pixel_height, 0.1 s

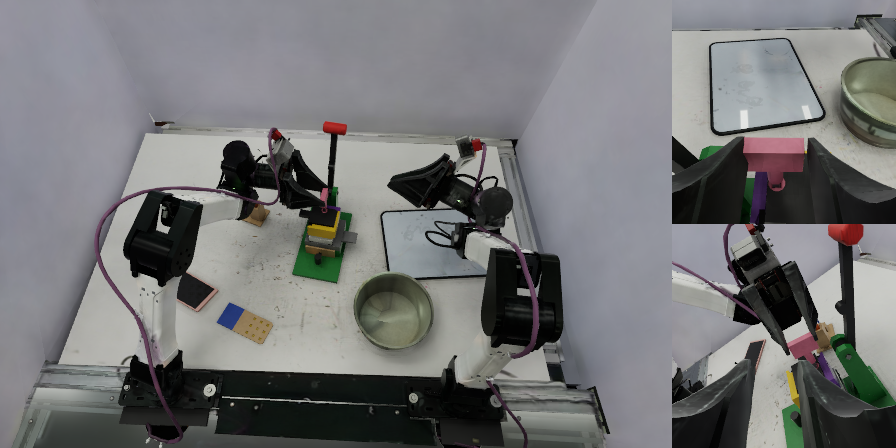R 133 657 526, -87 -21 44, 28 52 81, 27. L -27 745 558, 98 -4 -17, -17 -6 -98, 40. Camera 935, 1 84 54, 100 -1 0

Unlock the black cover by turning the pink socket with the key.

R397181279500500500501 L321193189498484501496
